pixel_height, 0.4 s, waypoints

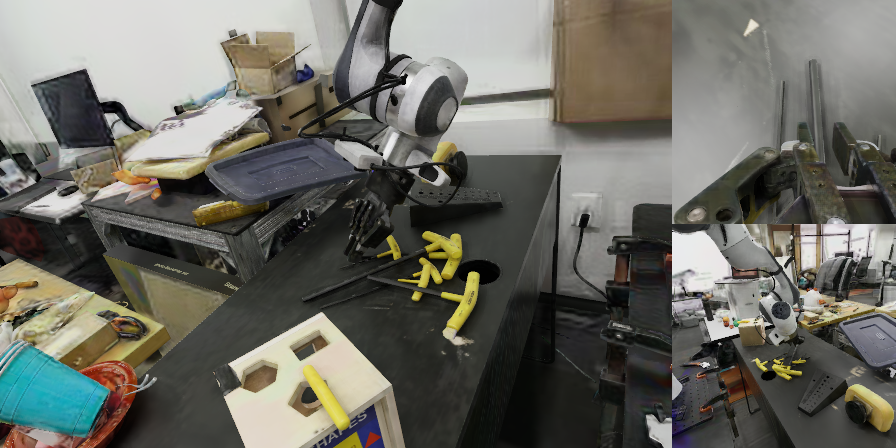R -58 394 624, -62 75 -23, -28 6 96, 21. Camera 463, -11 47 88, 98 22 0

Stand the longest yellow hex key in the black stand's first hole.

R352276018501501501499
